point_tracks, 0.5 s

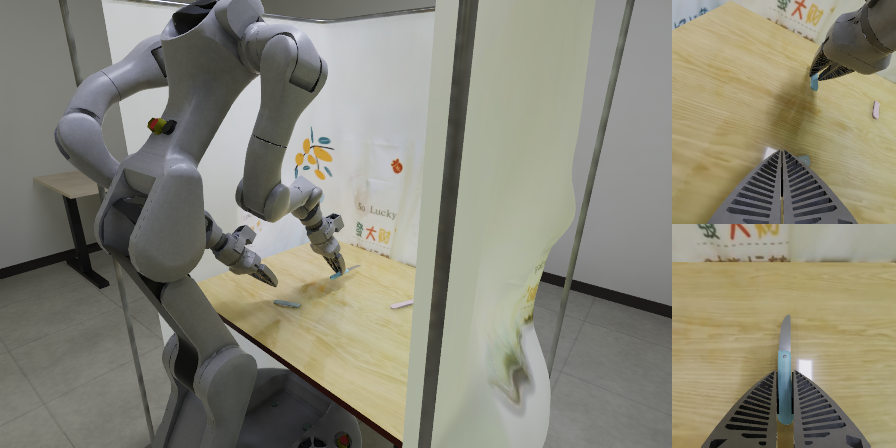R 13 165 1443, 33 69 64, 75 23 -63, 18. L -199 189 1303, 54 56 62, 81 -15 -57, 0. Camera 702, 0 -94 -34
0: (328.1, 248.1, 1.366)
1: (335.6, 268.6, 1.455)
2: (343.5, 271.7, 1.432)
10: (249.0, 264.1, 1.228)
11: (276.6, 282.5, 1.297)
12: (272.1, 283.0, 1.308)

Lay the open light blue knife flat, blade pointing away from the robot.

0: (333.4, 241.9, 1.463)
1: (341.9, 261.7, 1.548)
2: (345.9, 263.1, 1.535)
10: (249.0, 264.2, 1.228)
11: (276.5, 282.6, 1.297)
12: (272.1, 283.0, 1.308)
